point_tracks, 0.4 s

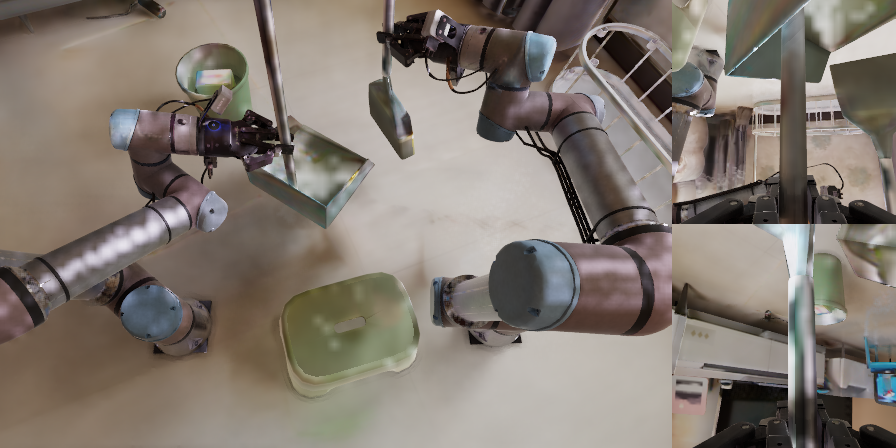R 104 -399 810, -83 -36 42, -50 82 -27, 23. L -99 -166 800, 96 3 26, -8 -92 39, 23. Camera 1083, 1 -40 -92
0: (440.0, 42.2, 0.759)
1: (390.4, 25.6, 0.816)
2: (380.8, 39.9, 0.804)
10: (227.2, 138.4, 0.768)
11: (287.4, 134.6, 0.808)
12: (288.0, 152.2, 0.791)

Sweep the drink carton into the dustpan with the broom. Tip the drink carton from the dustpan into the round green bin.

0: (439.9, 42.3, 0.760)
1: (387.8, 29.4, 0.813)
2: (383.4, 36.1, 0.807)
10: (260.4, 173.7, 0.884)
11: (312.5, 179.3, 0.911)
12: (311.6, 187.0, 0.904)
